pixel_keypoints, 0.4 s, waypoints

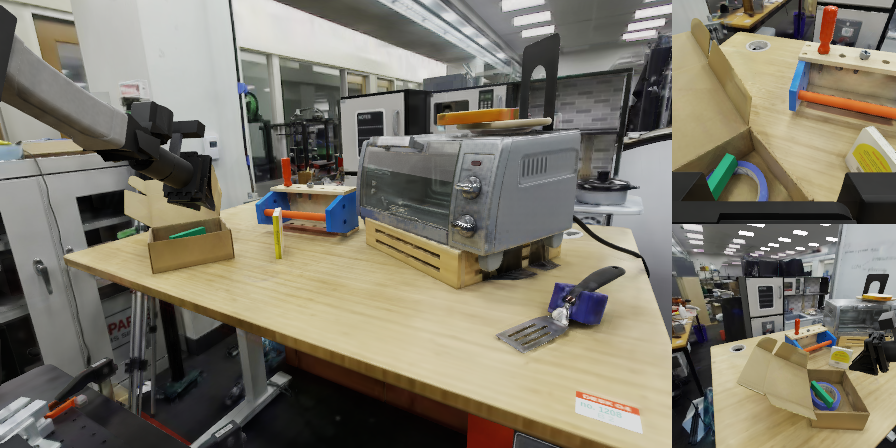R -287 -36 792, 23 20 95, 97 1 -24, 34. Camera 289, -6 -96 -27

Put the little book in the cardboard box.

R353457449369472460399470465
